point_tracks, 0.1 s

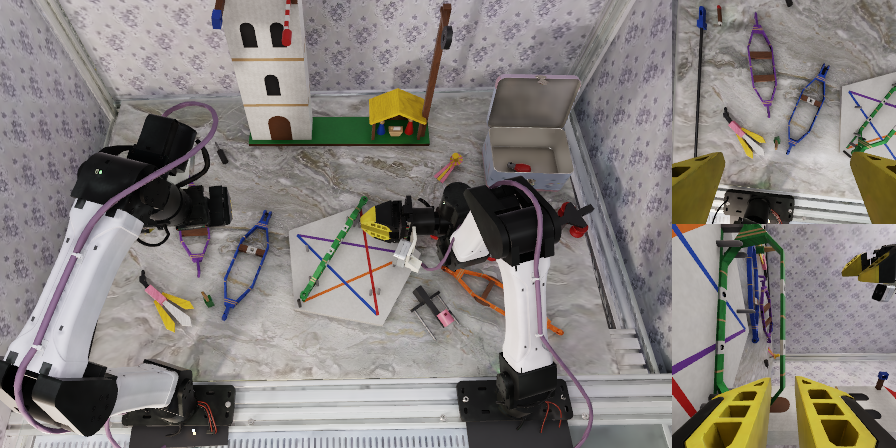R 62 -3 998, -100 3 2, -3 -49 -87, 16. L -242 -14 807, -3 13 99, 99 -12 4, 93. Camera 953, -2 -49 -87
0: (426.0, 221.0, 0.996)
1: (366.5, 226.8, 1.014)
2: (367.0, 218.2, 0.982)
10: (164.9, 203.0, 0.688)
11: (222.7, 211.5, 0.809)
12: (153.5, 219.6, 0.804)

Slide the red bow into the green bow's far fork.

0: (427.1, 217.9, 0.993)
1: (367.4, 225.6, 1.024)
2: (367.9, 209.5, 0.974)
10: (164.8, 202.9, 0.688)
11: (222.6, 211.4, 0.809)
12: (153.3, 219.5, 0.804)
